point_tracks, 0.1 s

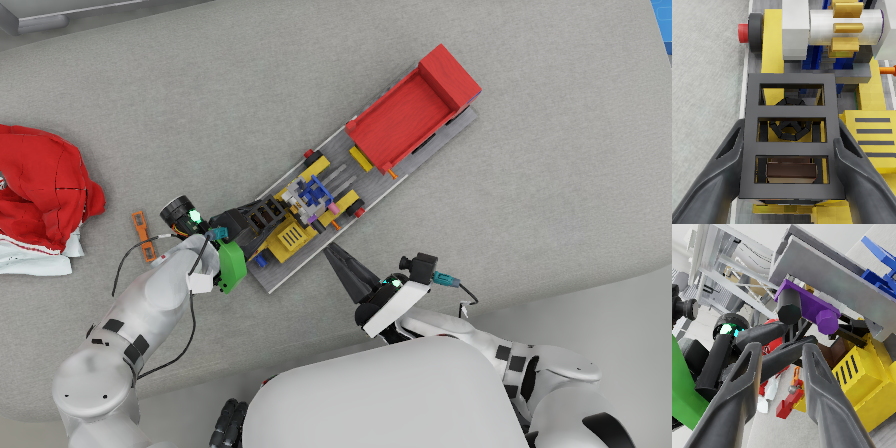R 3 36 905, -65 -75 5, 36 -26 90, 19. L -96 -10 941, 66 -51 55, 64 76 -7, 33. Camera 1023, 1 -9 -100
0: (400.6, 324.4, 0.899)
1: (332.6, 256.9, 0.887)
2: (343.8, 247.8, 0.923)
10: (193.2, 265.7, 0.875)
11: (276.4, 231.9, 0.939)
12: (250.6, 200.9, 0.943)

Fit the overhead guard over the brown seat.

0: (400.6, 324.6, 0.899)
1: (332.4, 257.2, 0.887)
2: (343.8, 247.9, 0.923)
10: (193.6, 265.7, 0.877)
11: (268.5, 222.3, 0.943)
12: (258.9, 210.8, 0.944)
